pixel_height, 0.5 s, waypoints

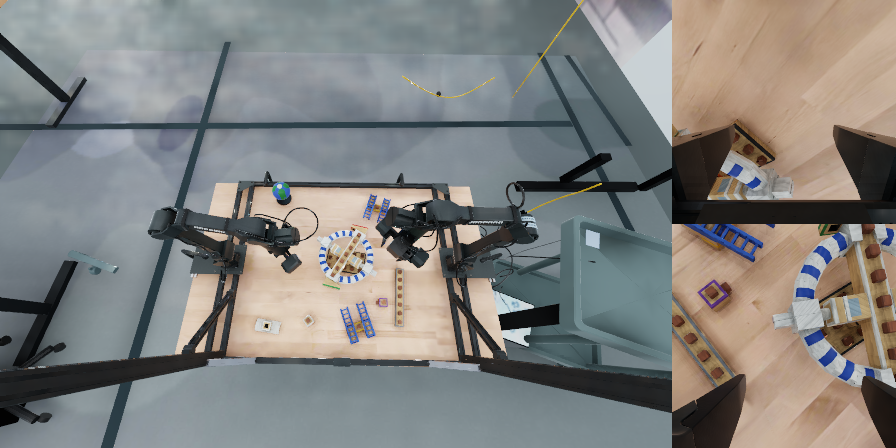R 186 832 273, -35 92 -19, -71 -13 70, 65. L -178 925 291, 26 97 0, -60 16 79, 80. Camera 1046, 0 91 41, 100 0 0

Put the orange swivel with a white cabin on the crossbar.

R374263211491507509499 L289255121500500500499
